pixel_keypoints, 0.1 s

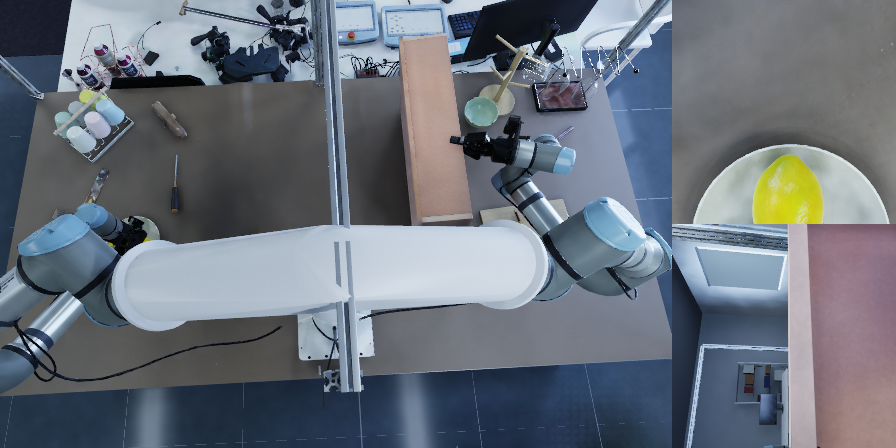R 347 -243 1314, -95 -23 22, 15 30 94, 16. L -712 67 1589, 1 30 95, -46 85 -27, 87. Camera 1633, 0 -31 -95

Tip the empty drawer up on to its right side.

R665391506624376507623380496 L285514500293546501308511499
